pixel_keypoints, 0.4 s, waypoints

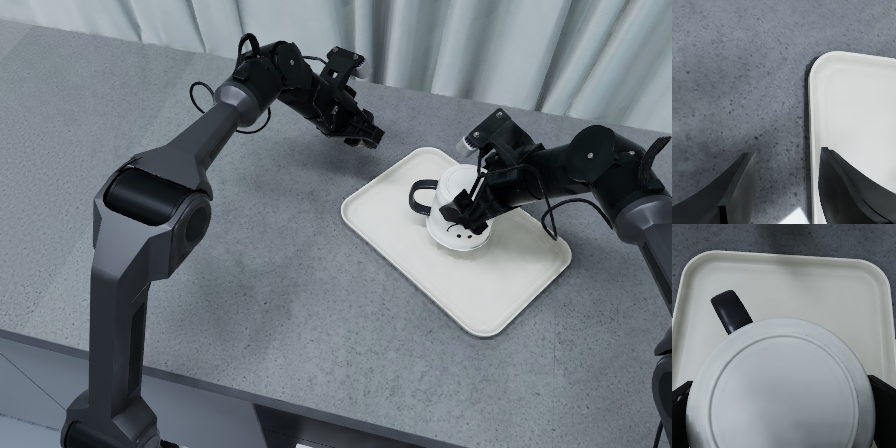R 181 -44 787, -44 10 89, 70 -59 41, 86. L 45 -137 895, 56 26 78, 66 43 -62, 34. Camera 720, 0 -59 -81

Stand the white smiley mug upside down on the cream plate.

R694440516616481525643441503 L484319500540376502518361498
